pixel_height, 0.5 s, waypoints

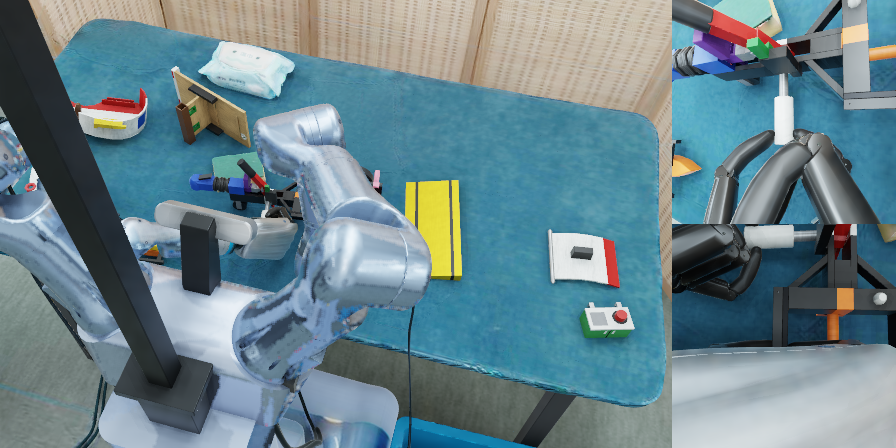R -29 1009 757, -50 87 6, 11 0 99, 4, tips -4 101 103, -23 106 135, -25 80 84, -39 82 69, -57 80 62. L -125 1014 744, -27 78 57, 92 38 -8, 15, tips 23 95 109, 55 109 137, 46 80 85, 53 84 62, 67 80 48. Camera 1058, 1 80 59, 100 -1 0

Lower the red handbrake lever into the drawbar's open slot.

R315220048500500500496t500500500 L264221044505502499485t500500500i500500500
